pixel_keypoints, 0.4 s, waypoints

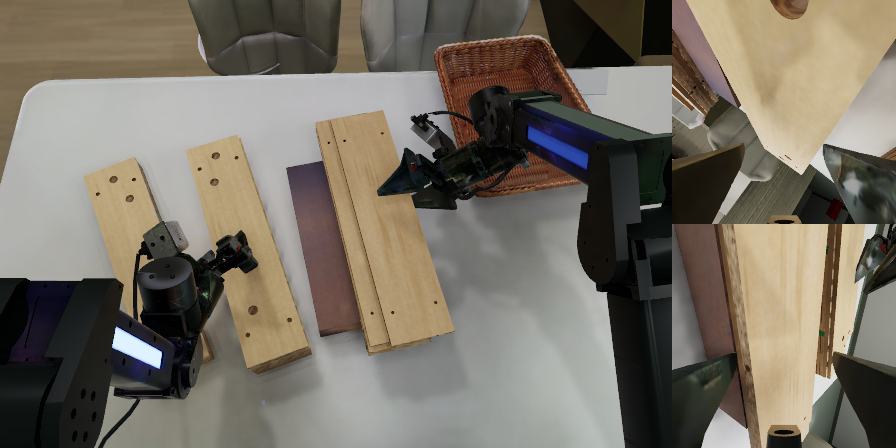R 94 -40 763, -80 36 49, -58 -21 -79, 75. L -168 35 752, 15 -53 84, -78 46 43, 66. Camera 800, 0 -39 -92

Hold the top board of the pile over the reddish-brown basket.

R629413498572473498541447492 L362615503373560506413519505
